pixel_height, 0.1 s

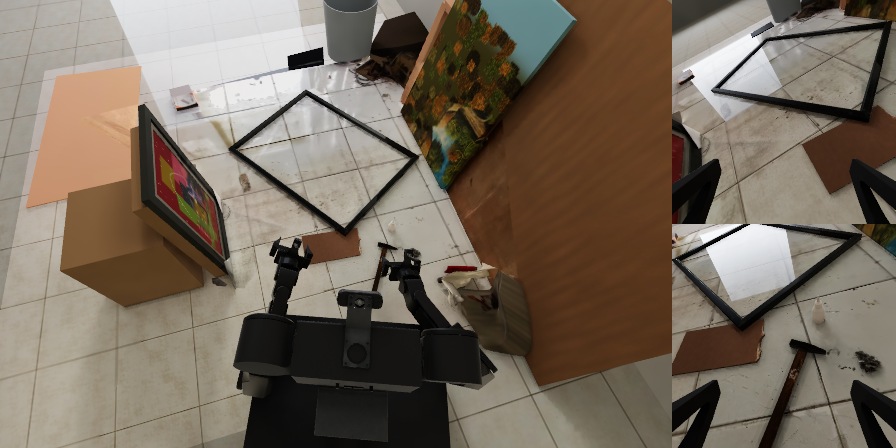R 225 1280 579, -19 49 85, 98 18 11, 99. L -163 1195 604, 5 37 93, 93 31 -18, 99. Camera 1485, 0 87 50, 100 1 0

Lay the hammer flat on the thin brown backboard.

R398266166489503498500
